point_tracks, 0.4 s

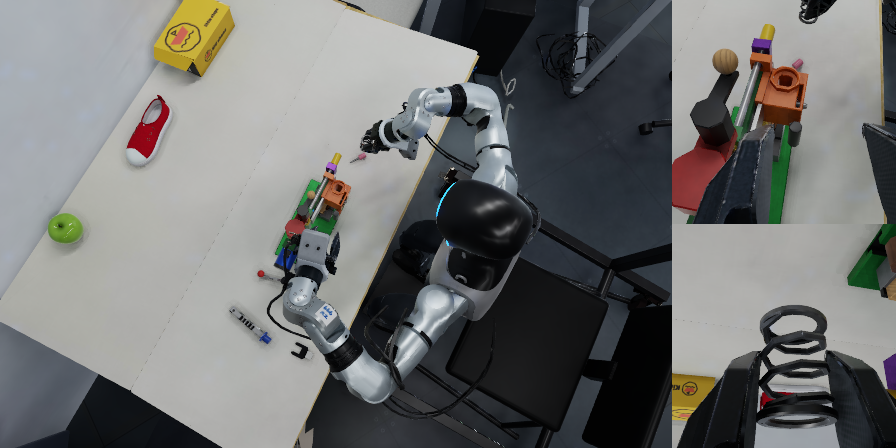R 71 -193 1077, -52 7 85, -23 95 -22, 27. L -20 19 895, 26 -69 67, 96 25 -11, 39. Camera 1159, 0 -24 -97
0: (397.5, 130.6, 0.975)
1: (367.9, 134.0, 1.083)
2: (363.5, 152.1, 1.072)
10: (307.4, 280.8, 0.814)
11: (340.0, 237.5, 0.891)
12: (311.4, 229.8, 0.898)

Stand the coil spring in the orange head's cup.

0: (389.3, 140.7, 0.936)
1: (358.8, 150.3, 1.041)
2: (357.0, 158.3, 1.037)
10: (297.3, 278.9, 0.812)
11: (332.9, 234.8, 0.885)
12: (304.2, 229.6, 0.899)
